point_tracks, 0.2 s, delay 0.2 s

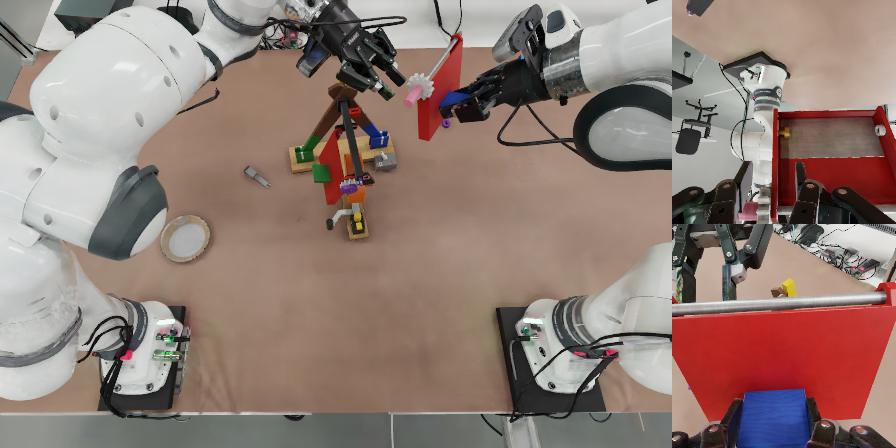R 229 -235 651, -58 -2 81, 55 -74 38, 51. L 107 -257 618, 74 64 20, 54 -75 39, 37. Camera 934, -1 -35 -94
0: (515.3, 84.3, 0.554)
1: (445.0, 115.2, 0.638)
2: (460.2, 93.3, 0.664)
10: (346.4, 37.0, 0.594)
11: (400.8, 77.0, 0.629)
12: (386.4, 94.7, 0.607)

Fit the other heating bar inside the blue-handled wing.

0: (515.6, 84.3, 0.553)
1: (449.6, 108.8, 0.645)
2: (456.2, 99.3, 0.656)
10: (344.3, 33.2, 0.590)
11: (398.8, 74.5, 0.624)
12: (383.6, 92.1, 0.603)
